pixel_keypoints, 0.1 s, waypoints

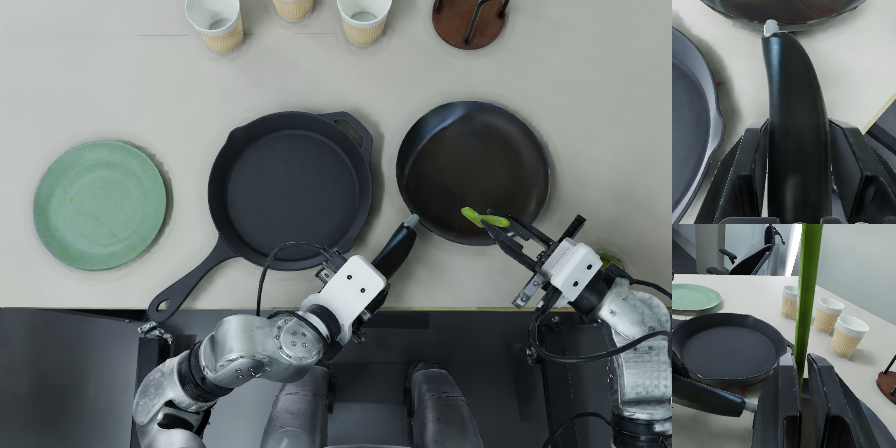R 166 -1 695, -78 -59 21, 60 -80 -5, 6. L 48 67 801, 56 -39 73, 71 69 -17, 31. Camera 865, -3 -20 -98

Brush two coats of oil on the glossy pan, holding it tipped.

R734587514633498515644476516 L483657501545591504534574497
